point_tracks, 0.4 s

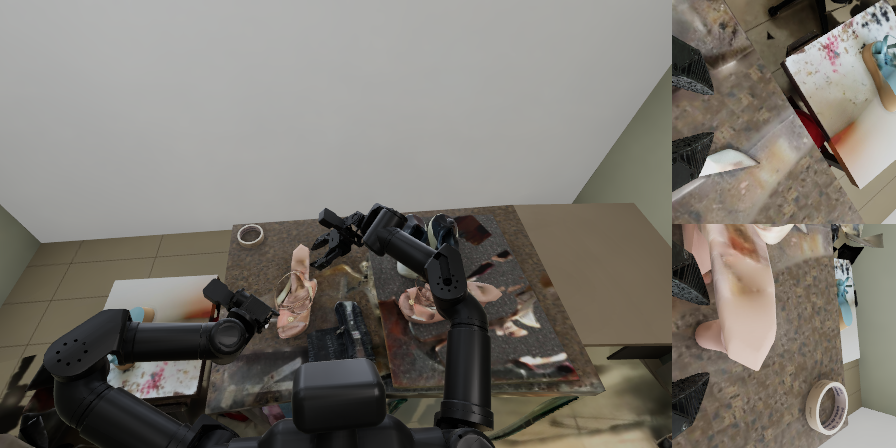R -84 117 1161, -70 45 56, 6 -75 66, 63. L -274 317 992, -32 48 82, 49 -66 58, 37. Camera 1009, -1 -66 -75
0: (336.0, 243.7, 1.093)
1: (310.2, 268.3, 1.133)
2: (312.8, 248.5, 1.188)
10: (246.4, 322.2, 0.894)
11: (248.4, 324.3, 1.009)
12: (235.8, 340.6, 0.976)

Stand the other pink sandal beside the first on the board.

0: (325.5, 250.8, 1.122)
1: (300.7, 274.8, 1.161)
2: (303.7, 255.0, 1.217)
10: (246.4, 322.2, 0.894)
11: (248.5, 324.1, 1.009)
12: (235.7, 340.8, 0.975)
